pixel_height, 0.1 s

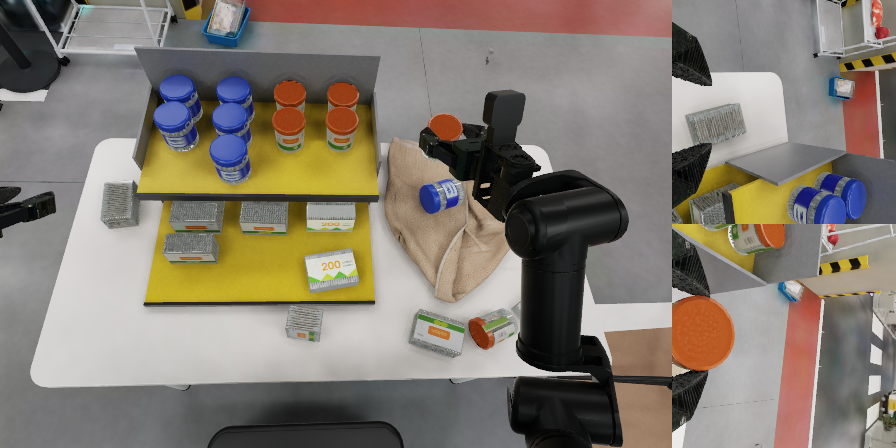R 249 611 518, -15 49 86, 98 0 18, 66. L -482 629 354, 8 69 72, 99 1 -11, 55. Camera 866, 5 89 44, 100 -6 0

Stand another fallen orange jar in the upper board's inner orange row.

R434126267501495500459 L036194237
